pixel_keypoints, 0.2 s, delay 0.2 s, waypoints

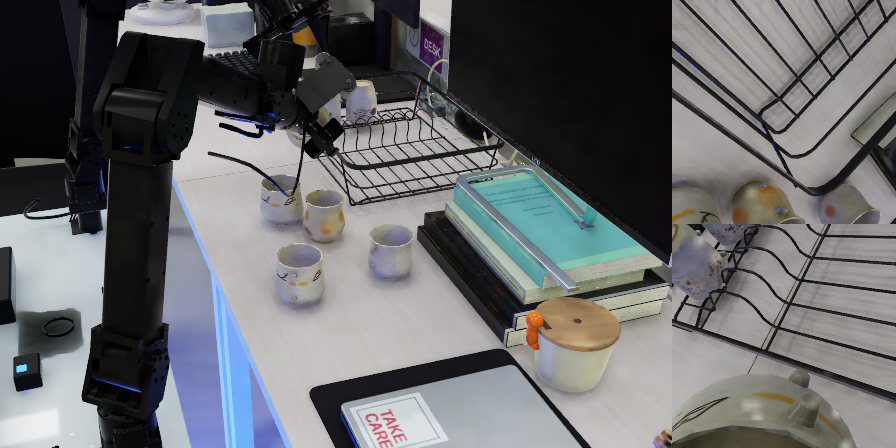R -41 -165 1296, 28 -2 96, 66 73 -17, 66. L -53 -273 1412, 45 88 15, 81 -33 -47, 87. Camera 674, 0 -87 -50

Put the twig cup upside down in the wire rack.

R457346508470294492496345509 L431175506490230478444290482
